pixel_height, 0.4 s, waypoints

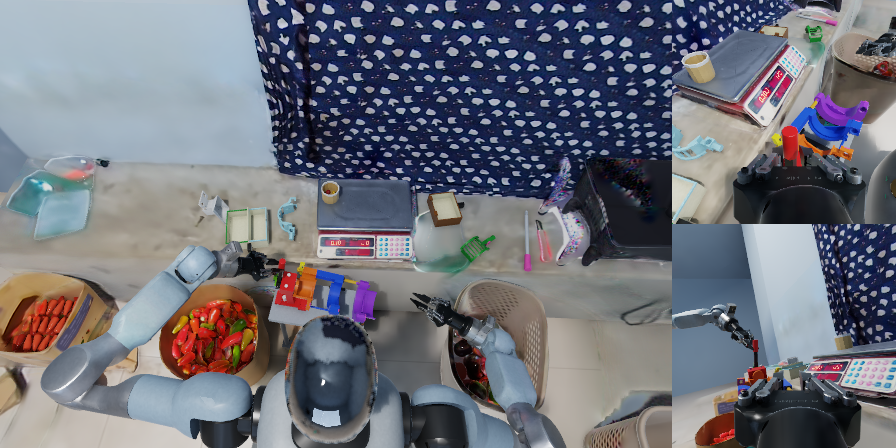R 252 1228 473, -87 -18 46, 43 20 88, 22. L -174 1155 547, 64 70 30, 39 4 -92, 23. Camera 1334, 0 85 52, 100 0 0

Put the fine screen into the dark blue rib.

R430290112477513525501 L279277173533506495499
